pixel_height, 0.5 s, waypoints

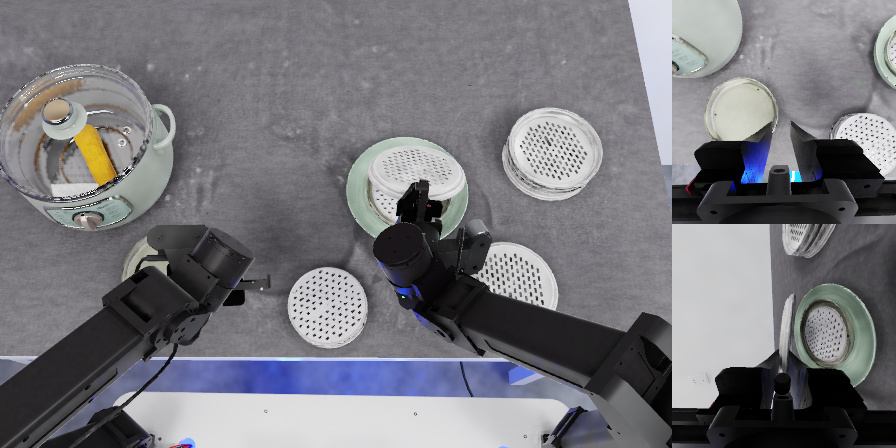R 100 766 359, 5 36 93, -2 93 -36, 9. L -191 789 238, -6 88 47, 100 4 5, 25. Camera 884, -2 93 37, 100 2 0

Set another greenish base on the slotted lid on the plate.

R410193114505502499491 L207279095499492495499
